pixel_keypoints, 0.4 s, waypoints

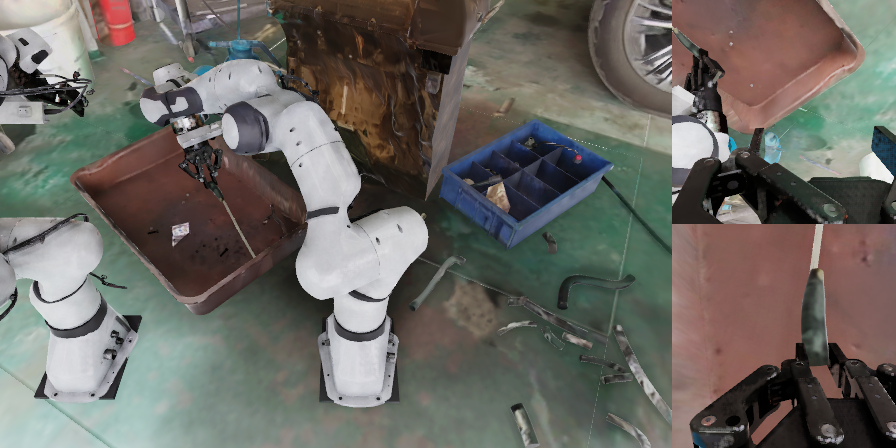R -378 -124 1403, 22 87 45, -79 43 -44, 23. L -617 -249 1053, 2 25 97, -100 2 1, 88. Camera 991, 0 -68 -74

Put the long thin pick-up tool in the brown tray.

R361388506385438509367449504
